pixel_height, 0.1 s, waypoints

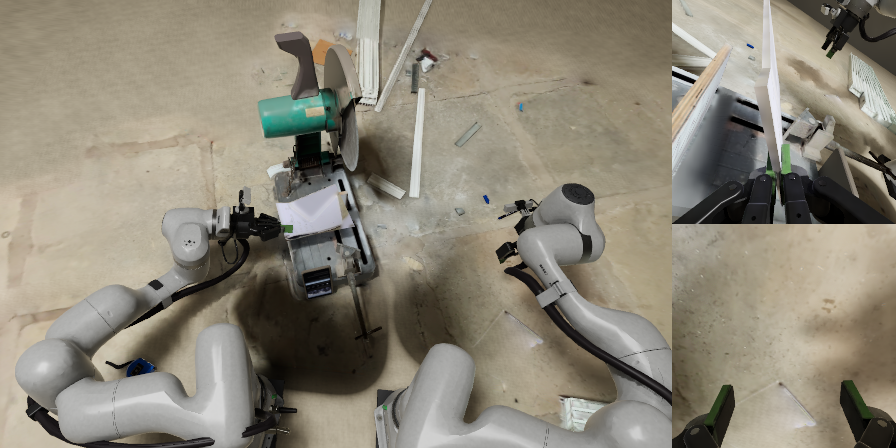R 554 1068 486, 0 100 0, 97 0 24, 91. L -121 1046 565, 97 24 9, 20 -51 -83, 7. Camera 1233, 2 87 48, 100 -2 0

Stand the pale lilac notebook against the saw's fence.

R515257166500500500499 L285230159496501500493
